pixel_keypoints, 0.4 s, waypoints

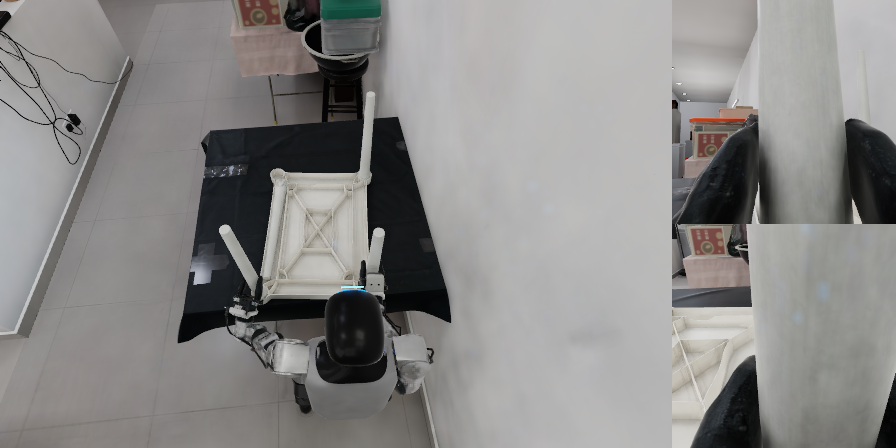R 107 124 1058, 2 -82 57, 100 0 -3, 36. L -261 172 1094, 19 -98 -5, 97 19 -15, 38. Camera 1159, -1 -55 -84

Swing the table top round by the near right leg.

R538618501533561500539561501 L411639502429587501407579505
